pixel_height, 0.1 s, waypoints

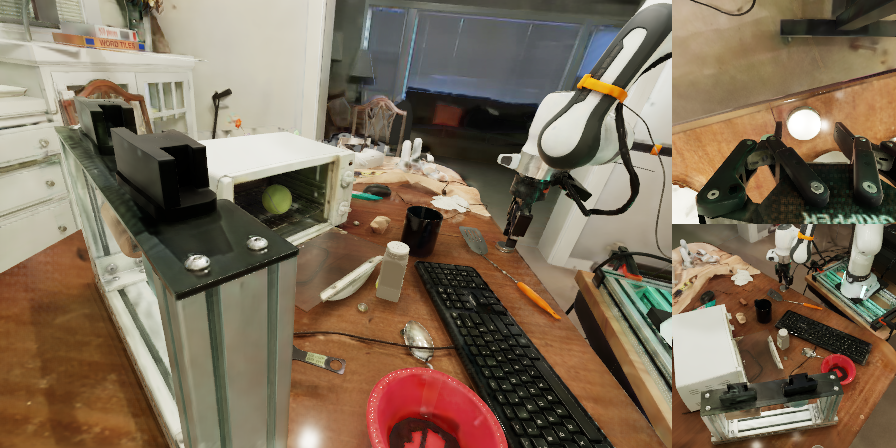R 477 352 716, 0 100 1, -37 1 -93, 58. Camera 384, 5 45 89, 99 -11 0

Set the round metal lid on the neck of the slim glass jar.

R507243018499499501499
